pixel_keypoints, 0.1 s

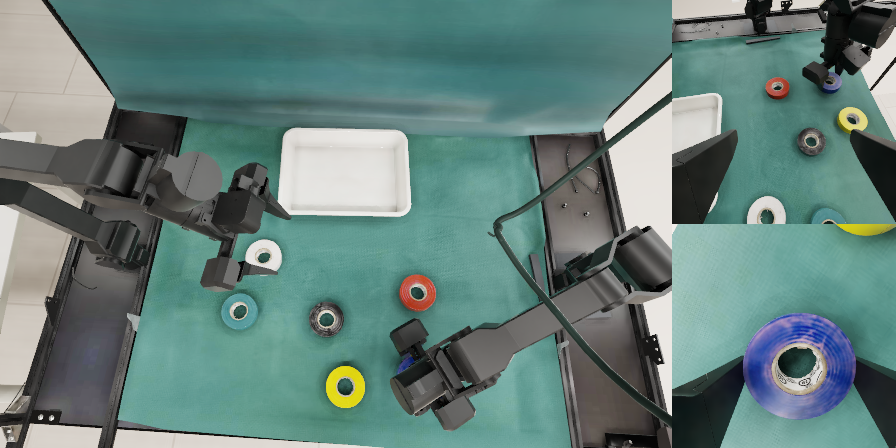R 158 293 789, -15 45 88, -48 -81 33, 71. L -90 29 628, 74 37 56, -18 92 -36, 86. Camera 865, 1 -38 -93

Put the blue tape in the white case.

R606687477589724488575687471 L369483500
